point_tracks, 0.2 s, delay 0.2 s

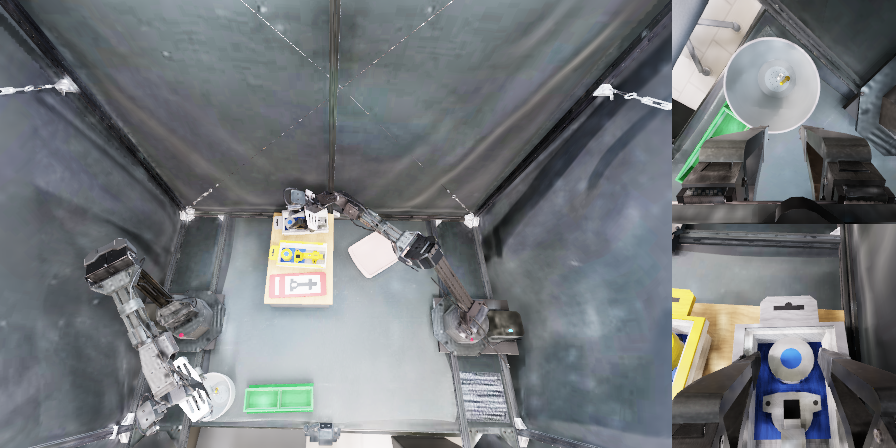R -162 -12 1103, -79 35 51, -9 -88 46, 44. L -358 445 835, -1 46 89, -63 -69 35, 28. Camera 1135, 3 -44 -90
0: (316.4, 208.6, 1.042)
1: (291.6, 228.6, 1.088)
2: (291.2, 213.2, 1.118)
10: (187.6, 386.0, 0.729)
11: (201.8, 377.9, 0.843)
12: (210.2, 393.3, 0.826)

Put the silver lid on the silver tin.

0: (317.8, 203.3, 1.001)
1: (290.8, 223.0, 1.046)
2: (290.4, 206.6, 1.073)
10: (196.9, 369.0, 0.748)
11: (206.9, 364.9, 0.861)
12: (221.8, 378.5, 0.844)
